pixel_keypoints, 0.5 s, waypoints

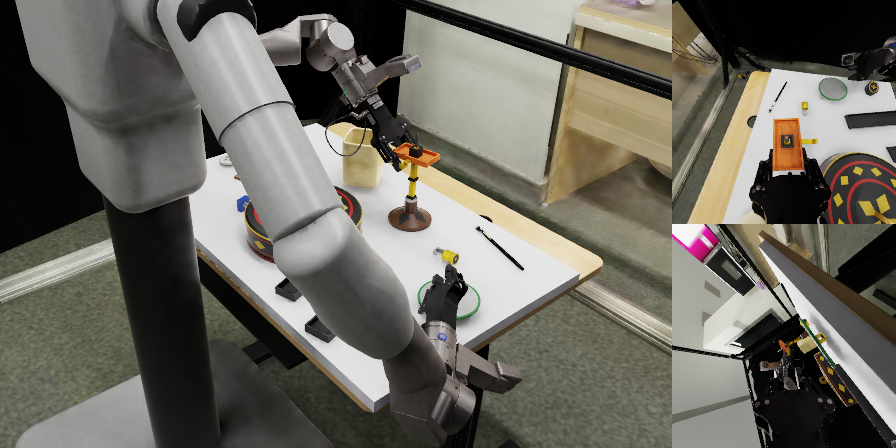R 174 84 1135, 17 -57 81, -59 60 55, 21. L 135 -125 1371, 54 84 2, -64 43 -64, 46. Camera 783, 0 -83 -55

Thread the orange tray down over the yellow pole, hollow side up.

R603654500617566499598590501 L534339508558424509575408507
